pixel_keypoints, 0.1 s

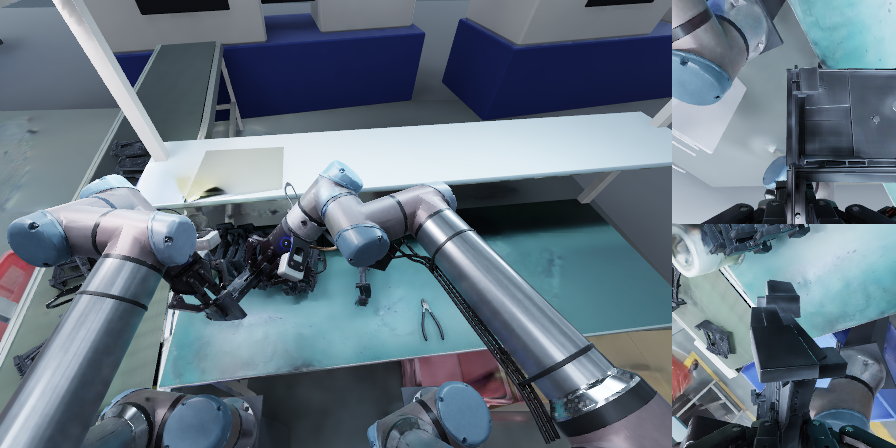R -181 125 600, -65 69 34, 74 67 6, 17. L -230 176 560, 60 76 23, 43 -56 71, 15. Camera 926, 0 -64 -77

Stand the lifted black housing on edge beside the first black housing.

R450531500416580501422588499 L348563500394619493386633507
